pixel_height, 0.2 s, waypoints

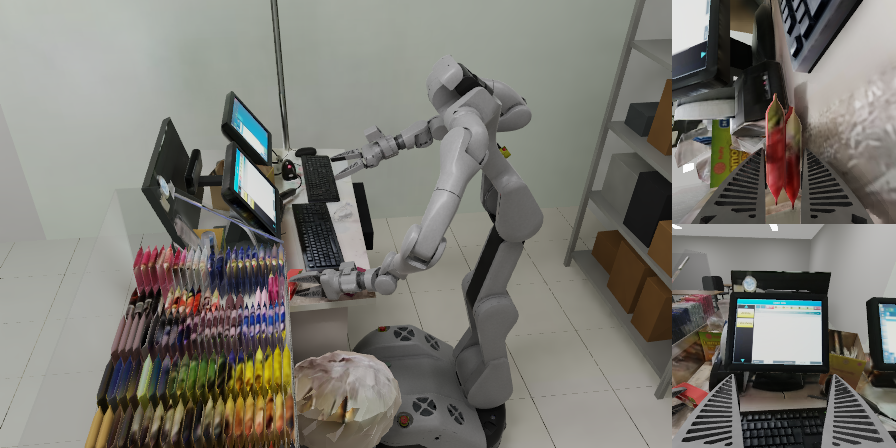R -3 1055 1904, -92 37 -9, -11 -3 99, 119. L -136 1317 1547, -90 33 28, 32 94 -10, 49. Camera 1351, 0 56 83, 100 0 0

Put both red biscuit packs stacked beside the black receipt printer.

L299287035495500483504
